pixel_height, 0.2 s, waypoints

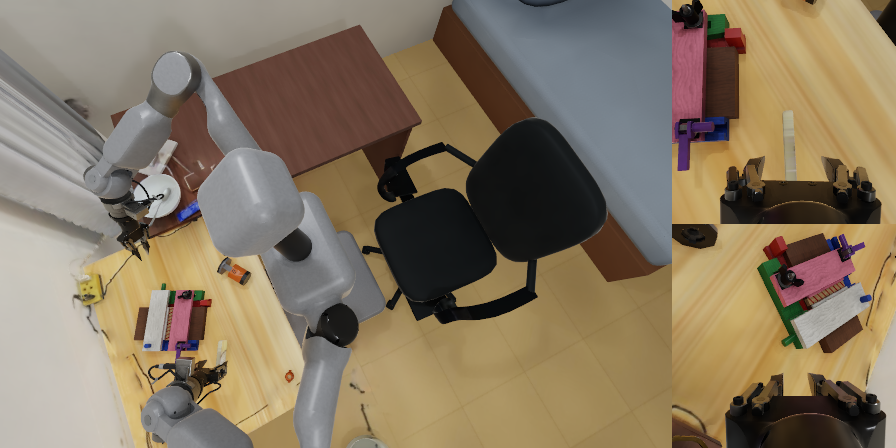R -633 1054 230, -8 86 -50, -41 -49 -77, 27. L -381 1120 -100, 1 97 26, 100 0 -5, 64. Camera 1188, 0 95 31, 100 0 0

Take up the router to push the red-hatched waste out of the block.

R144255133500500500499 L213356105498525505502
